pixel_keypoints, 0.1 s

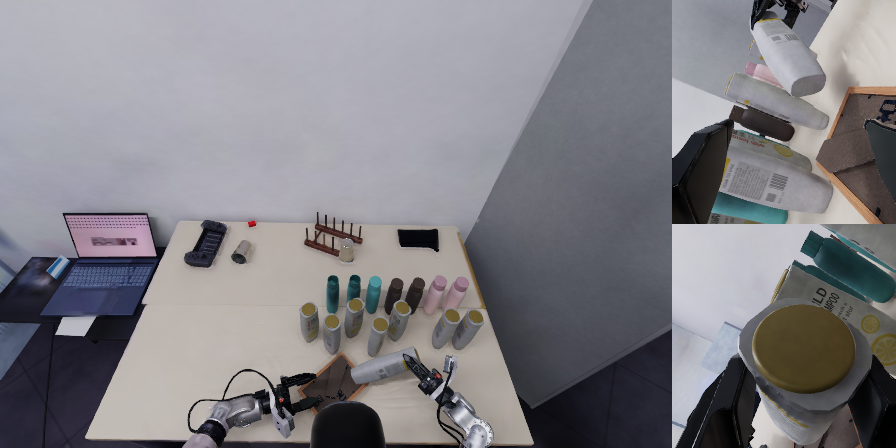R 191 355 841, -65 -60 46, 31 35 88, 44. L -57 426 818, 96 -18 23, 9 93 36, 75. Camera 1009, 2 -69 -72

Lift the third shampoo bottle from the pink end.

R598758515563703518563702488 L432766500480767502476722498
